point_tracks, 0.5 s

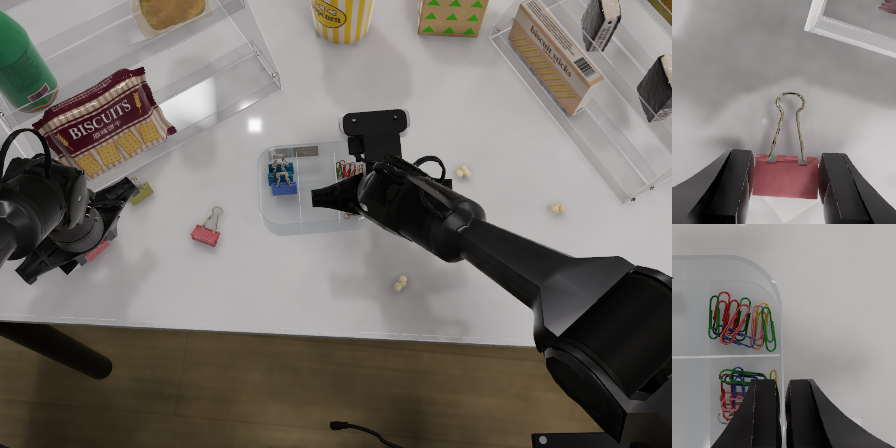R 49 -40 880, -3 -6 100, 100 -7 2, 2. L -305 25 879, -13 24 96, 69 -67 27, 31. Camera 850, 0 -36 -93
0: (384.9, 194.5, 0.760)
1: (366.6, 193.0, 0.880)
2: (384.4, 191.7, 0.880)
10: (69.4, 219.8, 0.763)
11: (107.7, 230.1, 0.885)
12: (75.5, 257.9, 0.872)

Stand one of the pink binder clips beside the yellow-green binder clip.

0: (385.2, 194.8, 0.760)
1: (367.6, 193.1, 0.880)
2: (383.7, 191.9, 0.880)
10: (65.5, 213.5, 0.750)
11: (103.9, 226.1, 0.872)
12: (72.8, 252.9, 0.858)
